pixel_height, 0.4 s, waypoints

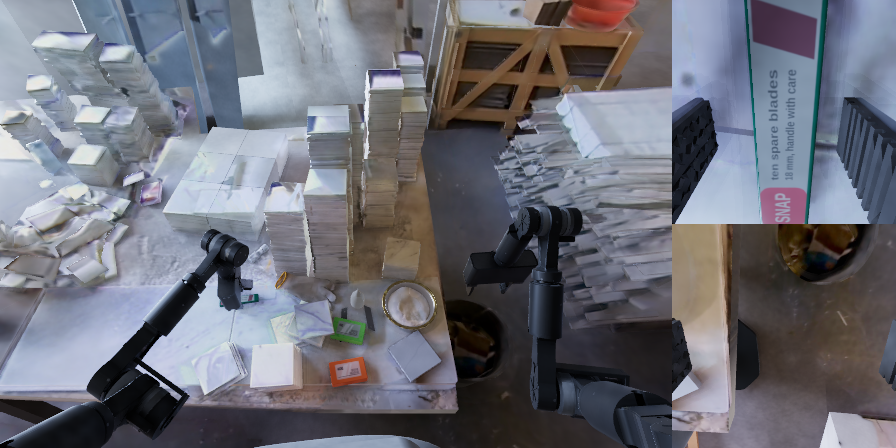R 362 875 492, 0 100 3, 100 0 6, 80. L -314 1012 548, 0 100 0, 15 0 -99, 50. Camera 1029, -2 78 63, 100 3 0

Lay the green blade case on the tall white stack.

R486289152 L239299014500500500458
